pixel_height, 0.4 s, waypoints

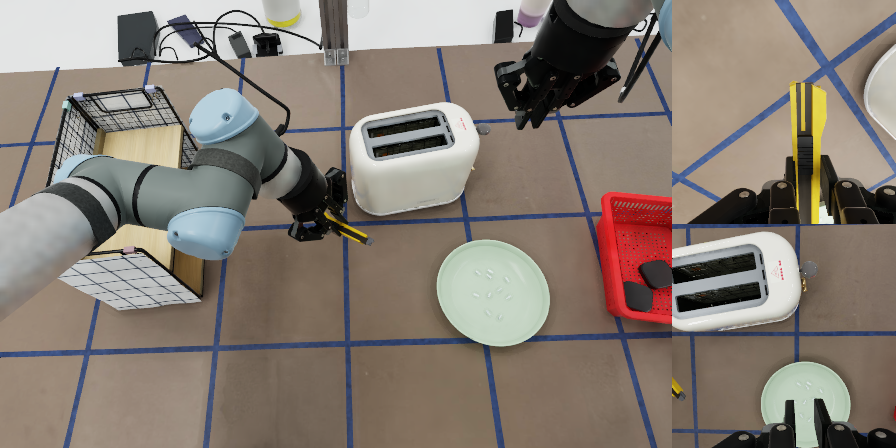R 217 450 354, -3 100 3, 100 3 3, 17. L -36 678 319, 37 93 -5, 56 -18 81, 20. Camera 799, -5 90 43, 100 6 0

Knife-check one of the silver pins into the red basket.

R529117349500500500499 L387266089476472491480
